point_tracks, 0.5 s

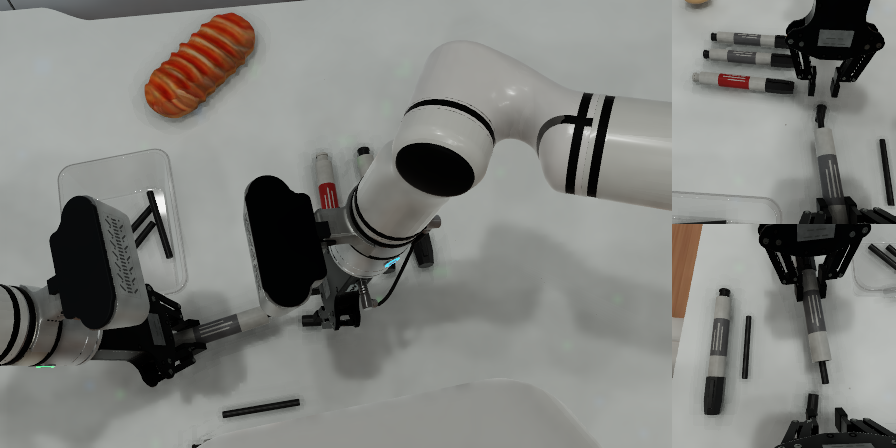R -14 75 742, -26 41 87, -22 -91 36, 22. L -141 109 733, 47 17 87, 32 88 -35, 19. Camera 774, 0 -37 -93
0: (355.5, 254.4, 0.637)
1: (325.8, 321.4, 0.735)
2: (316.7, 280.9, 0.750)
10: (97.2, 330.7, 0.629)
11: (194.7, 356.2, 0.726)
12: (184.6, 318.7, 0.740)

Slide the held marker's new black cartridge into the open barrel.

0: (376.0, 257.7, 0.640)
1: (341.5, 321.9, 0.738)
2: (335.7, 280.3, 0.753)
10: (97.3, 330.5, 0.629)
11: (192.3, 346.9, 0.729)
12: (187.1, 327.5, 0.736)
